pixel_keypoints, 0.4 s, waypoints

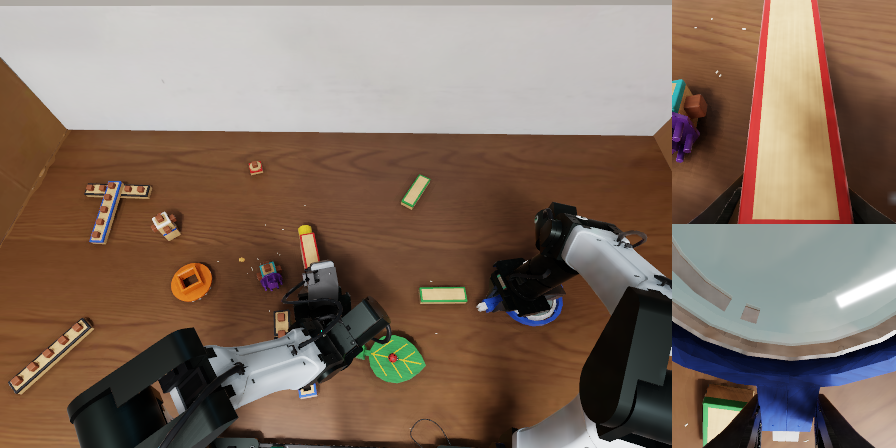R 312 155 720, -23 54 81, 24 84 -49, 23. L -40 129 735, -21 -41 89, 98 -15 16, 32. Camera 754, -2 -49 -87

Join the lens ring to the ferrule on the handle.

R702570486658600483662613500 L488635338497586372487584383
